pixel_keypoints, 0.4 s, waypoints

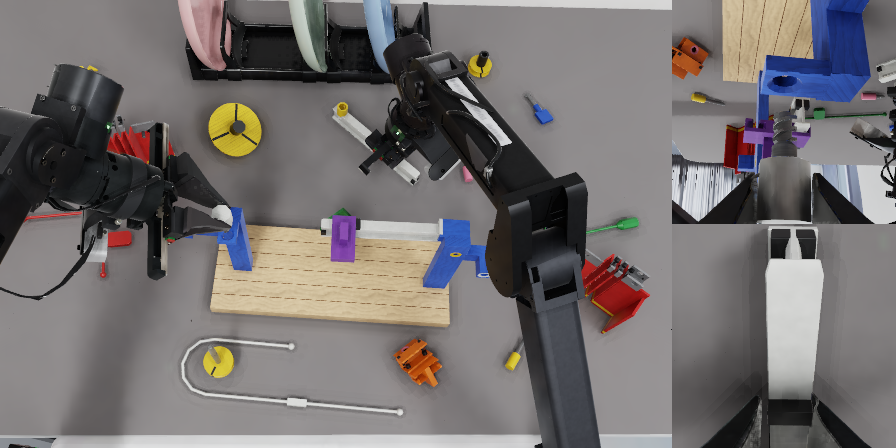R 78 -117 980, -21 24 95, -70 64 -31, 19. L -127 -9 671, 67 23 71, -11 -91 40, 20. Camera 853, 4 -42 -91

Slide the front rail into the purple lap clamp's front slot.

R572347498553385495544397501 L286443500385476494386501506
